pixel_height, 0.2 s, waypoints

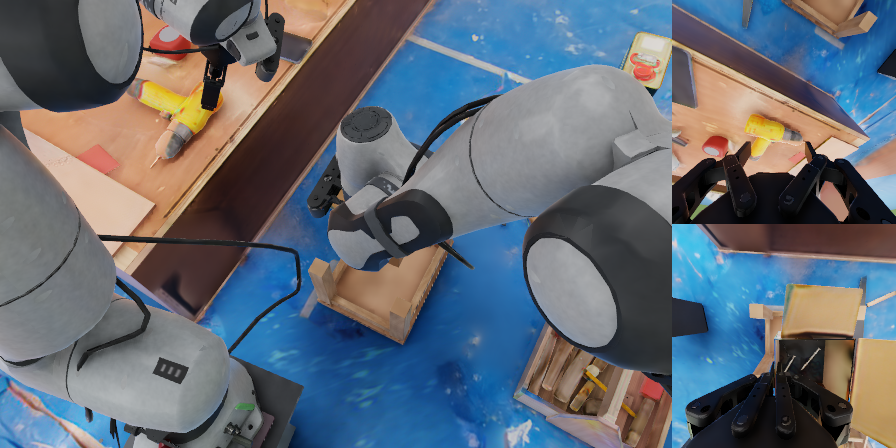R -10 880 410, 0 100 -2, 47 1 89, 3. L -297 702 653, -42 90 5, -7 3 -100, 86. Camera 1184, -8 89 46, 100 9 0

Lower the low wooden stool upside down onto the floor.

R373256219501510501497 L211090484496500500501
